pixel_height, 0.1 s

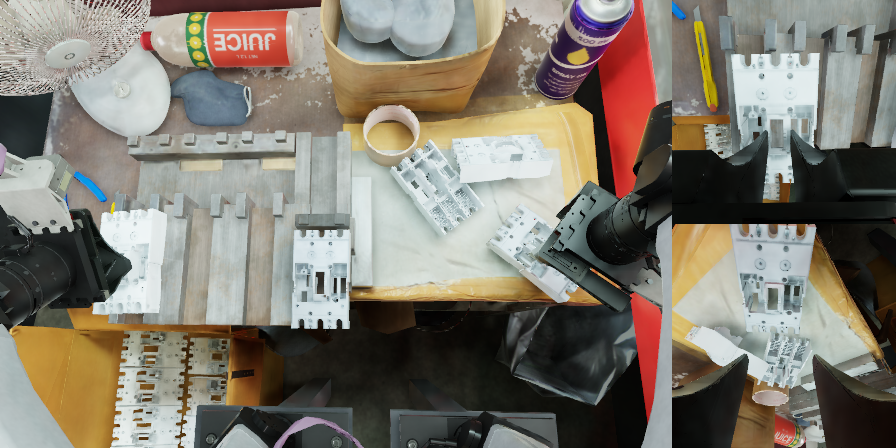R 232 570 115, 6 100 -4, -63 1 -78, 58. L -307 533 85, 10 83 55, 99 -13 1, 20. Camera 706, -7 97 23, 100 7 0

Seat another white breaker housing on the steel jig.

R562237131495501494501 L106267164501501508480
